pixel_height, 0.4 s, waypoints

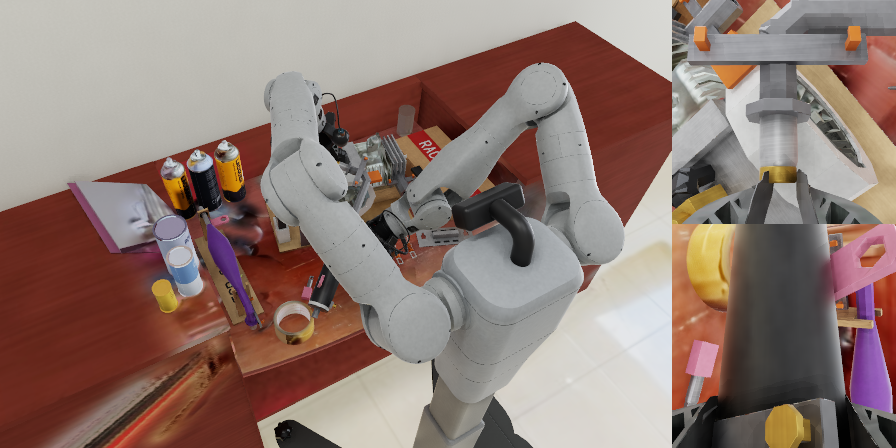R -7 1031 763, -79 58 -19, -57 -81 -9, 48. L -4 920 981, 33 91 24, -35 35 -87, 16. Camera 1178, 0 76 65, 100 0 0

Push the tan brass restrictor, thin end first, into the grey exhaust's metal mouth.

R334262147500500500457 L336162258500500500513
